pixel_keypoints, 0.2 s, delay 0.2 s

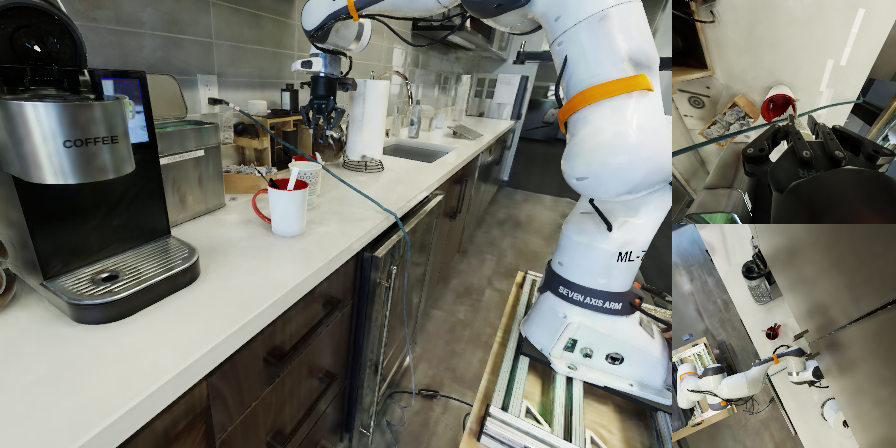R -46 -243 976, -8 96 26, 89 19 -41, 30. Camera 342, 6 -91 -40

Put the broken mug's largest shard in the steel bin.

R486319505478383503490385507
